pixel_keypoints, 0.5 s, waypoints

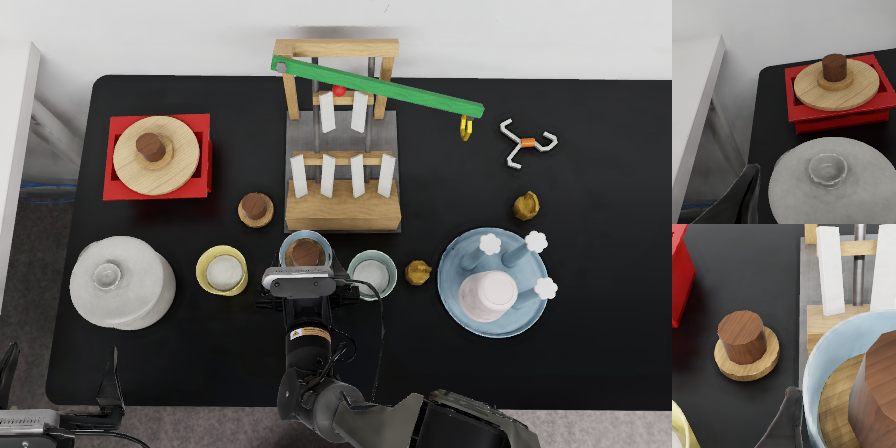R -45 53 766, -7 -69 73, 100 -2 7, 71. L -313 154 598, -6 -81 59, 98 5 17, 100. Camera 859, 0 -28 -96

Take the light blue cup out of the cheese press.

R458662518437561519490562511 L201862500
